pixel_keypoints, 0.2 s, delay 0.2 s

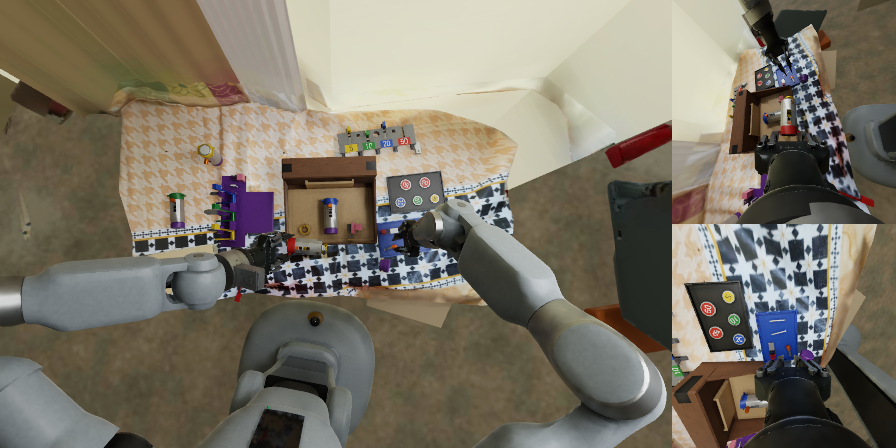R 163 56 1024, -25 20 95, 6 98 -19, 23. L -111 51 937, 49 -18 85, -7 97 24, 46. Camera 1082, 0 -11 -99

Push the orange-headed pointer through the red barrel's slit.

R581523507562521506566539511 L425549500456536494457525506
